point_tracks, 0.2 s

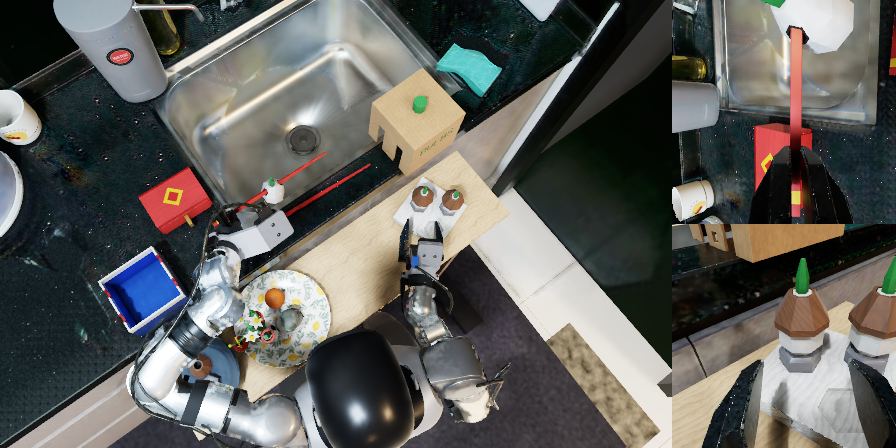R 176 3 1159, 9 -92 38, 100 9 -2, 52. L -180 -14 980, -4 -53 85, 40 77 50, 6. Camera 1070, 0 -30 -95
0: (419.9, 281.4, 1.113)
1: (404.1, 223.8, 1.160)
2: (439.4, 226.8, 1.158)
10: (223.0, 256.1, 0.879)
11: (235.5, 221.6, 0.986)
12: (228.2, 210.1, 0.973)

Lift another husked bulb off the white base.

0: (419.7, 282.6, 1.113)
1: (403.7, 225.0, 1.161)
2: (439.2, 227.9, 1.159)
10: (220.3, 258.7, 0.878)
11: (230.2, 218.2, 0.980)
12: (224.7, 209.6, 0.968)
